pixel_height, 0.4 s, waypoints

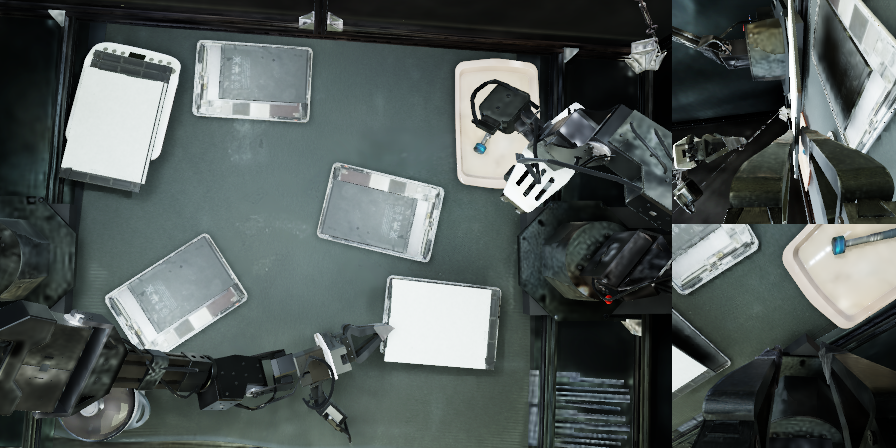R 307 676 118, 1 100 0, 65 0 76, 26. L 124 766 -115, 96 13 27, -13 99 -1, 3. Camera 840, 6 100 7, 100 -6 0

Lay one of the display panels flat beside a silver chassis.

R521175164500500500501 L392332090499499495497
